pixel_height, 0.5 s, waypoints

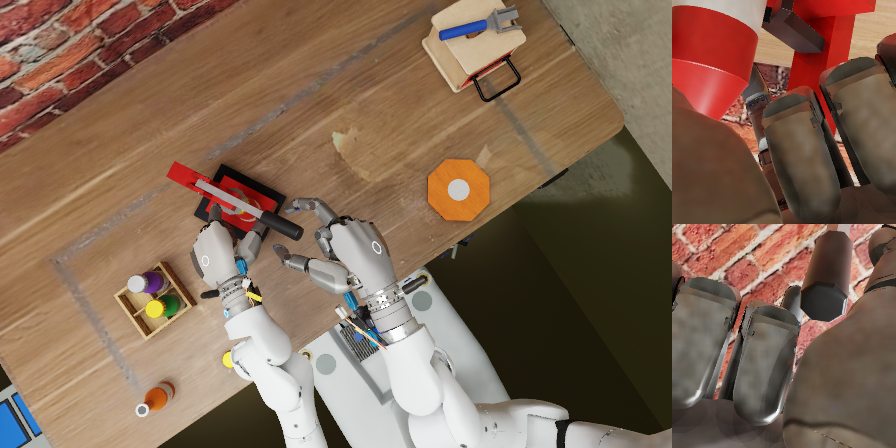R -65 654 39, -86 46 22, -27 -6 -96, 47, tips -70 -133 233, -67 -191 234, -33 -144 134, -12 -146 130, 7 -153 122. L -166 858 91, 27 77 58, -91 0 42, 41, tips -58 138 219, -58 192 221, -24 149 122, -4 151 119, 16 156 110. Camera 979, 1 100 7, 100 -1 0

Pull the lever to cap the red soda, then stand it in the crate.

R288230327500500500502t500500500i500500500 L244208118500500500487t500500500
